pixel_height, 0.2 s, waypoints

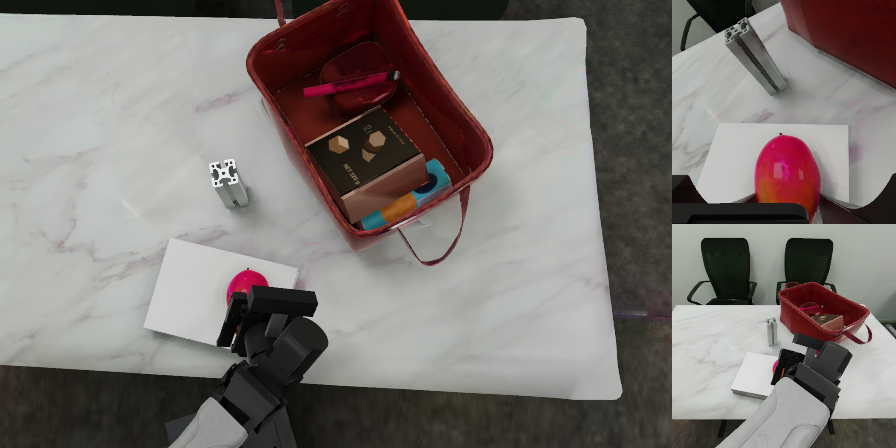R -141 1133 118, -22 62 75, 92 38 -5, 60. Camera 1207, 0 97 23, 100 0 0

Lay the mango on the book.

R249316074500500501460
